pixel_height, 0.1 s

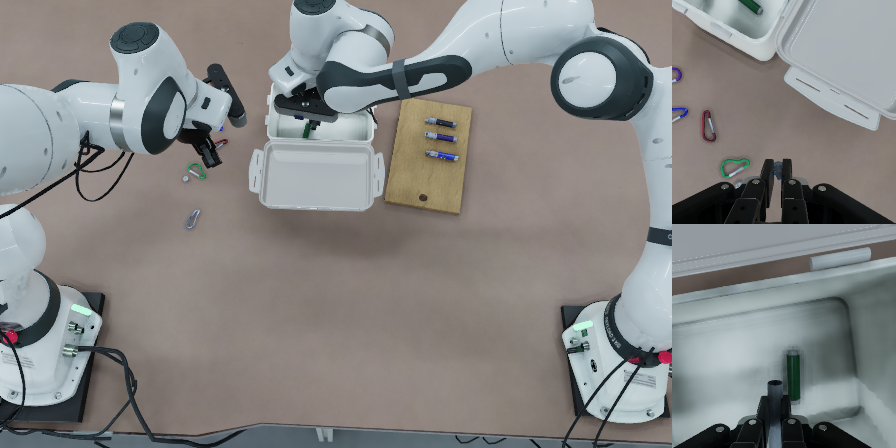R -38 1076 732, -3 100 2, -98 -4 19, 12. L -230 986 578, 13 99 2, 45 -4 -89, 11. Camera 1123, 1 91 41, 100 -1 0

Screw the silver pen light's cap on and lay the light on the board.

R320111086497513507488 L224146149493481489489
